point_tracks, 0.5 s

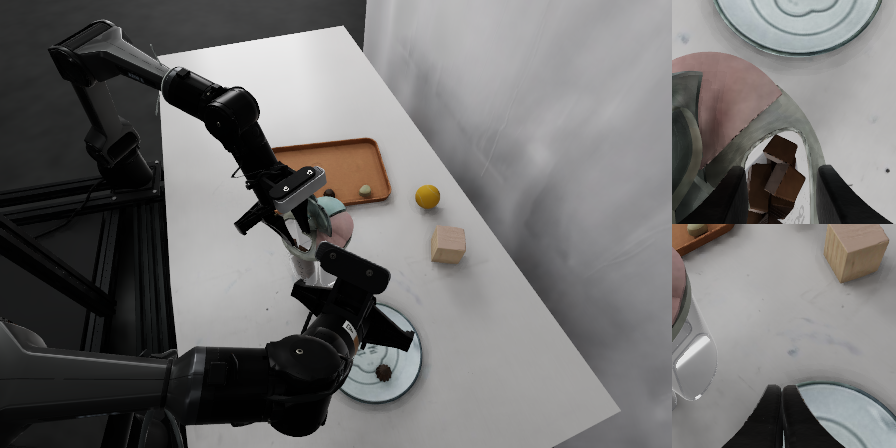R 42 102 514, 32 -17 93, 89 38 -24, 0. L -69 15 615, 36 78 51, -70 59 -41, 30. Camera 681, 0 -57 -82
0: (338.6, 330.4, 0.402)
1: (358.3, 290.4, 0.516)
2: (370.8, 296.1, 0.511)
10: (264.9, 174.4, 0.554)
11: (285.9, 241.3, 0.605)
12: (306.9, 224.3, 0.626)

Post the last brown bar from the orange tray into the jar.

0: (338.6, 330.2, 0.402)
1: (358.2, 290.3, 0.516)
2: (370.9, 296.2, 0.511)
10: (224.5, 139.7, 0.552)
11: (252.1, 208.9, 0.603)
12: (273.2, 191.6, 0.625)
